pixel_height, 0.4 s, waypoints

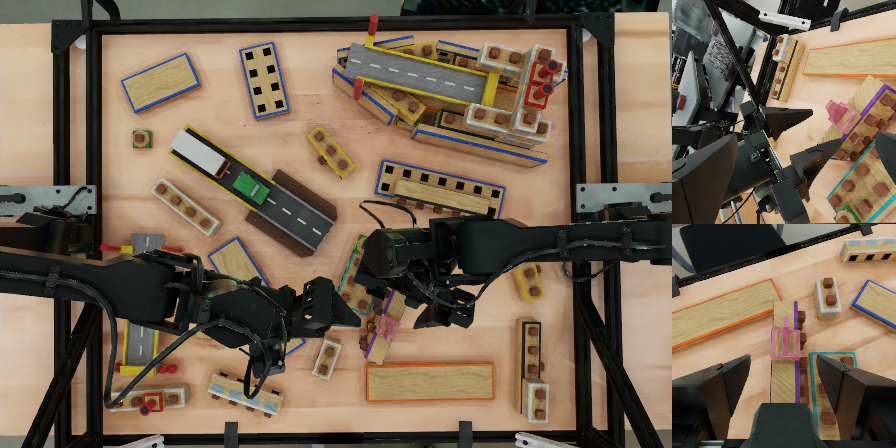R 95 749 -130, -27 71 -65, -92 0 38, 60. L -4 638 -124, 82 48 -30, -57 76 -32, 79. Camera 851, 0 100 2, 100 0 0

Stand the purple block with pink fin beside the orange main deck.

R390327076499501500501 L334326212500500500501
